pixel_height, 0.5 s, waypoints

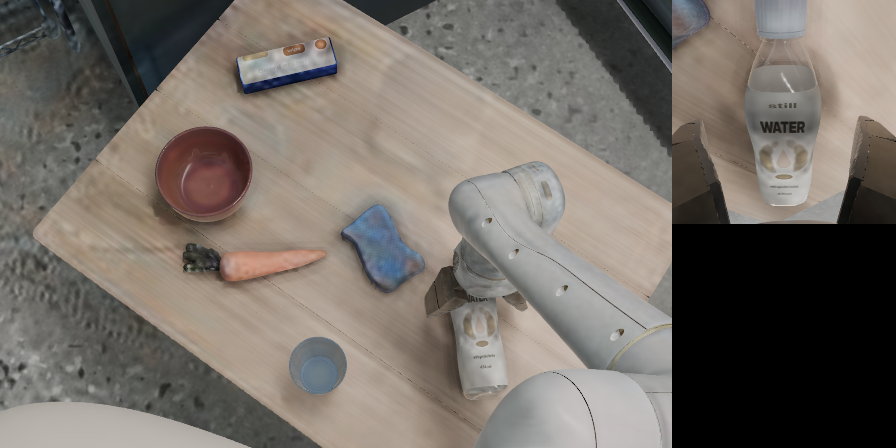R 196 1265 314, 1 98 -21, 100 1 8, 99. Camera 1311, 0 94 33, 100 0 0

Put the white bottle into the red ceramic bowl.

R473315016500500500496
